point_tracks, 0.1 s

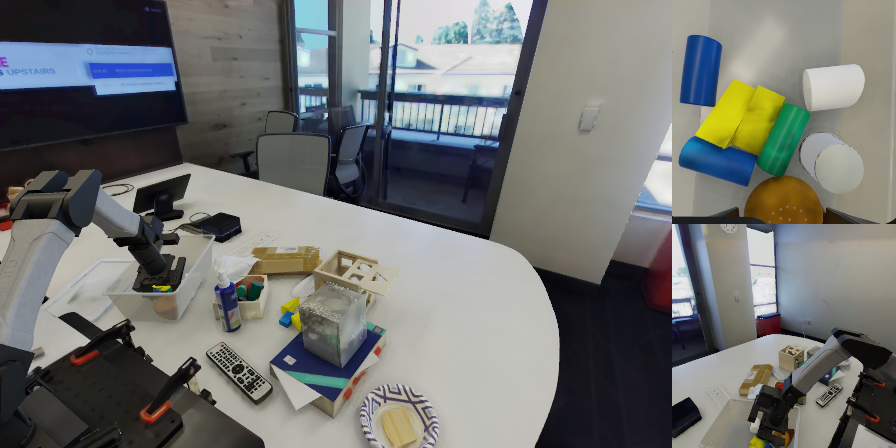R -506 215 955, 1 67 74, 100 -6 5, 74. Camera 654, 0 -90 -44
0: (146.8, 274.3, 0.866)
1: (148.5, 297.9, 0.953)
2: (180.9, 295.6, 0.958)

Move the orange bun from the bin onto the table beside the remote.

0: (146.8, 277.4, 0.866)
1: (148.2, 301.3, 0.952)
2: (180.8, 299.0, 0.956)
